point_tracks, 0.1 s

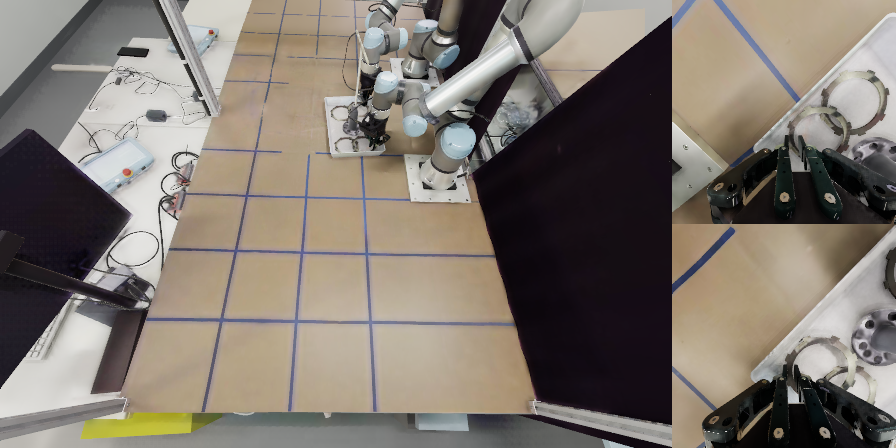R 142 -603 1324, -3 46 89, -64 67 -37, 13. L 166 -352 1189, -3 46 89, -77 -57 28, 18. Camera 914, 3 -47 -88
0: (367.9, 80.3, 1.218)
1: (366.5, 101.3, 1.330)
2: (362.5, 104.7, 1.318)
10: (377.4, 124.0, 1.083)
11: (369.6, 143.3, 1.194)
12: (376.5, 147.4, 1.184)

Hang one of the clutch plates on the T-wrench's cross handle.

0: (367.9, 78.9, 1.211)
1: (365.7, 100.8, 1.321)
2: (363.3, 102.8, 1.314)
